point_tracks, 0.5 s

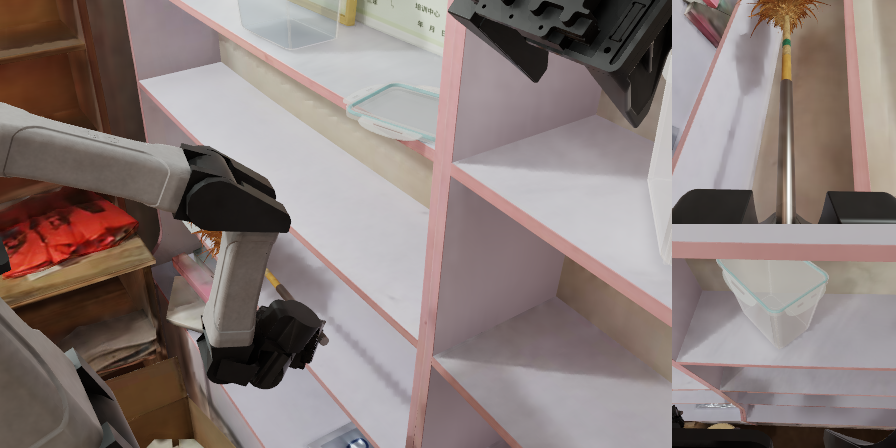R 144 -81 402, 65 30 70, 53 48 -70, 73. L -26 169 1110, 16 -22 96, 25 -93 -25, 12. Camera 988, 0 -83 -55
0: (477.8, -27.1, 0.318)
1: (522.8, 61.9, 0.434)
2: (647.5, 115.4, 0.369)
10: (304.8, 358.2, 0.995)
11: (322.1, 319.4, 1.106)
12: (317.4, 336.8, 1.114)

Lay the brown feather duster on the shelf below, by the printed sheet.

0: (477.8, -26.8, 0.318)
1: (522.7, 62.3, 0.435)
2: (647.3, 115.8, 0.369)
10: (318.1, 369.0, 1.016)
11: (342.2, 346.6, 1.129)
12: (336.2, 356.4, 1.133)
